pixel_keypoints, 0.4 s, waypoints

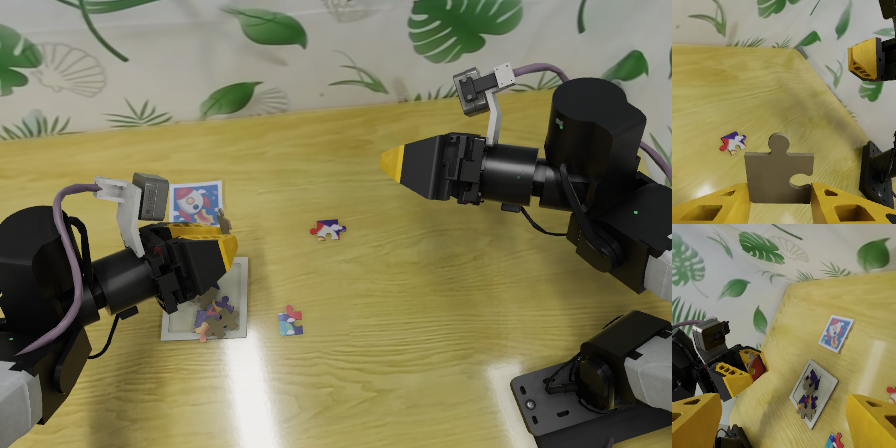R 68 -65 607, -93 -16 34, 36 -11 93, 62. L -126 18 639, 81 -36 47, 57 23 -79, 29. Camera 753, 0 -40 -92

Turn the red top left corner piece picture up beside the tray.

R595462601484479534487499530 L304581558419557518408507487
